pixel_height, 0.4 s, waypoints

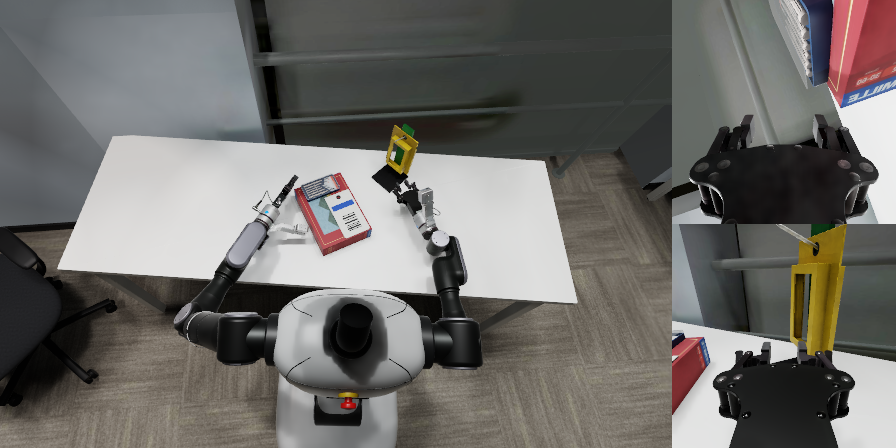R 263 1144 745, -38 2 93, 93 3 37, 28. L -132 1142 749, 45 10 89, -34 94 7, 53. Camera 1258, 2 89 45, 100 -2 0

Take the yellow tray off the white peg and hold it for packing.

R410178119501491500501 L297180114500525528499
